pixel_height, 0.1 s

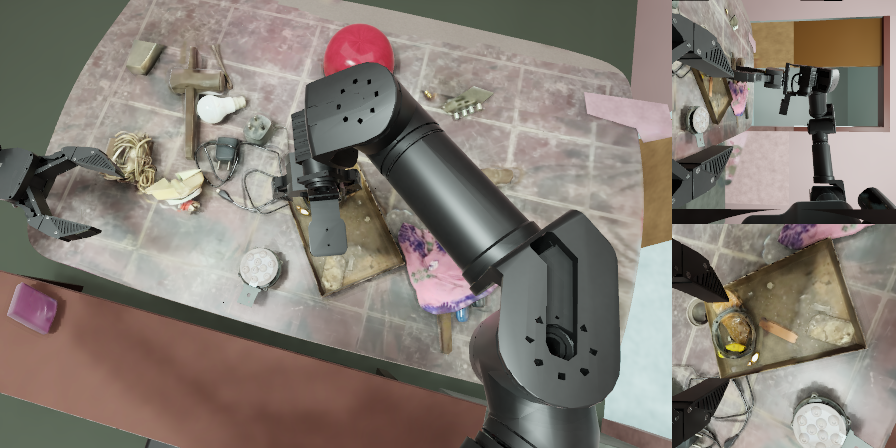R -42 674 240, -2 99 16, -99 0 -11, 92. L -349 558 184, 97 0 -26, -26 1 -97, 86. Camera 761, -1 97 26, 100 1 0

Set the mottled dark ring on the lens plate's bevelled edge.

R320188089502495500500 L110202204500500500501
